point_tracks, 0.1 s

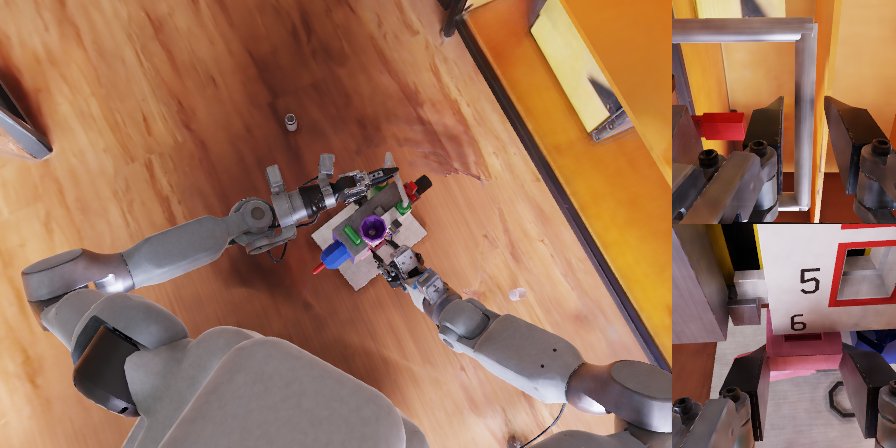R 97 50 1293, -49 -48 73, 78 -61 13, 36. L 112 -102 1130, 94 -33 7, 0 -22 -98, 22. Camera 1427, 0 -21 -98
0: (410.1, 275.0, 1.206)
1: (369.4, 253.9, 1.289)
2: (388.4, 238.6, 1.296)
10: (335.7, 192.3, 1.122)
11: (393.6, 169.1, 1.110)
12: (391.6, 175.6, 1.151)

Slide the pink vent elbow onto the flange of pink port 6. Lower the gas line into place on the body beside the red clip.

0: (408.2, 272.8, 1.205)
1: (373.6, 246.6, 1.290)
2: (380.4, 241.1, 1.293)
